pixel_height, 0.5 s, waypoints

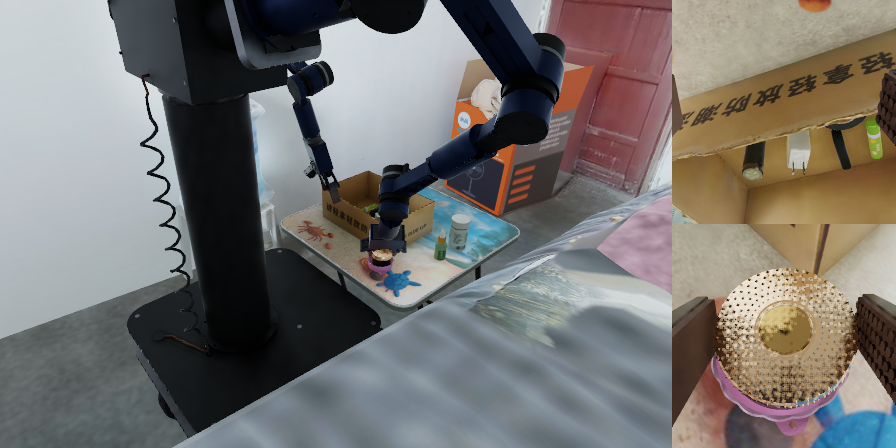R 125 738 1045, 2 77 64, 100 0 -3, 57. L -13 629 1169, 26 96 9, -35 0 94, 74. Camera 786, 0 53 85, 100 0 0

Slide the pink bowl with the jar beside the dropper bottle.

R395255048500506500489 L332196157500500500501
